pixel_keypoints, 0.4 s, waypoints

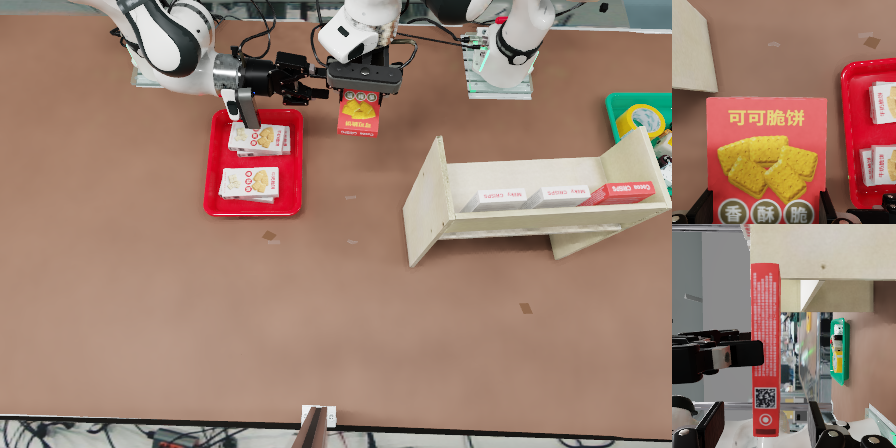R -22 -295 848, 99 10 -2, -1 32 95, 64. L 50 -253 827, -3 39 92, -99 -10 1, 75. Camera 1045, 1 -32 -95

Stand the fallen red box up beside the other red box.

R445288498501275493501316500 L520257495494321496537327495
